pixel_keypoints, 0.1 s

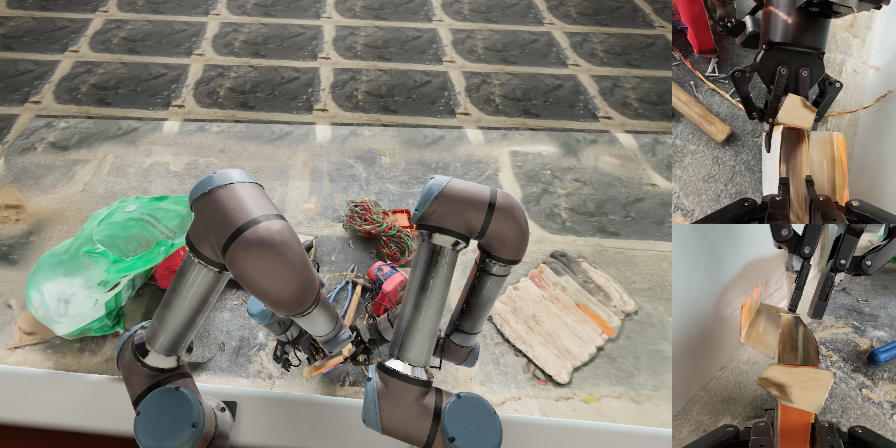R 21 420 1191, -73 59 36, -36 -77 53, 27. L -44 388 1122, 46 61 64, 27 59 -76, 14. Camera 1308, 2 -57 -82

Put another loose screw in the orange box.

R535670500507702506506693494 L463662506485696502482679508
